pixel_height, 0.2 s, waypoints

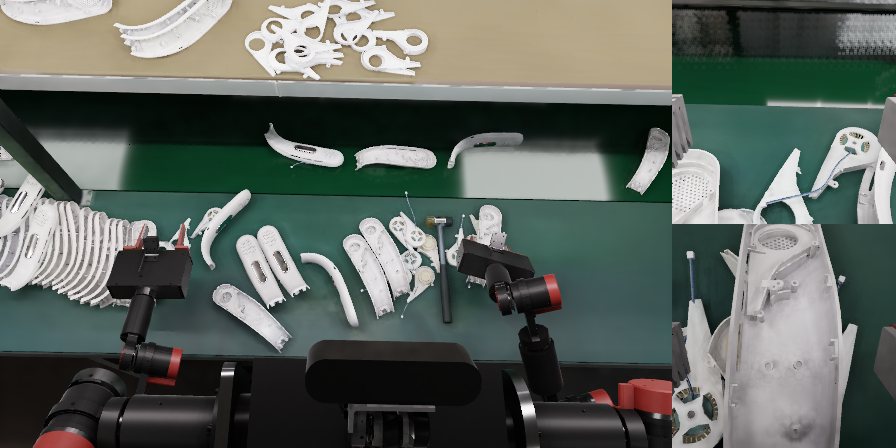R 353 1135 417, 19 76 62, 96 0 -29, 70. L -344 1075 425, 1 35 94, 100 -2 0, 70. Camera 1202, 1 92 38, 100 -1 0

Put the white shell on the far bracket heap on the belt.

R487248054500500499501 L164231127500500500500
